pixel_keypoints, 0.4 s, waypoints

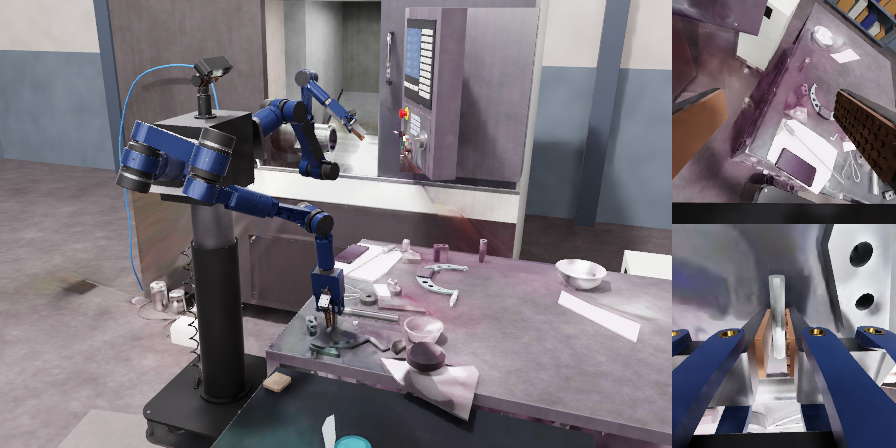R -12 281 1700, 7 85 51, -94 -12 32, 10. L 107 -333 2261, 72 69 -5, -1 -6 -100, 75. Camera 866, 0 -94 -34

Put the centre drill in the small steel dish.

R498573492504625493497623491 L505338500
